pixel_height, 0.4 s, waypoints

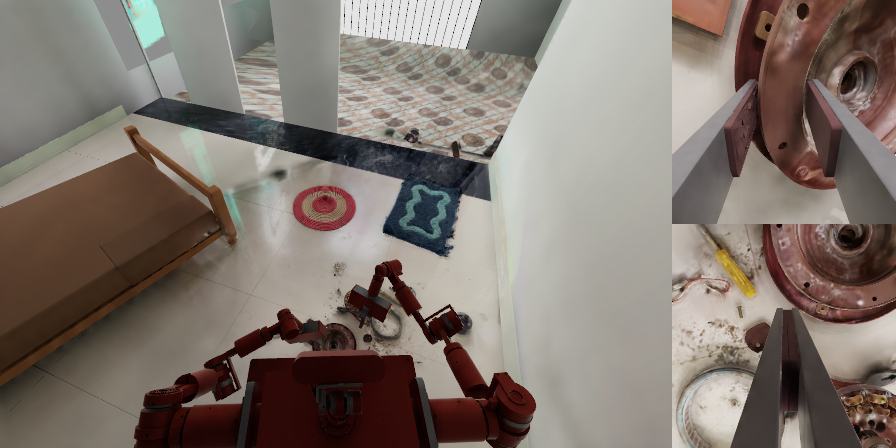R 136 1185 507, -17 94 -28, -84 1 54, 0. L -53 1266 456, 37 93 0, 93 -37 4, 27. Camera 1324, 2 74 68, 100 -2 0

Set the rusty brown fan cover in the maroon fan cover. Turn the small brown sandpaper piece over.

L317344054500500500473
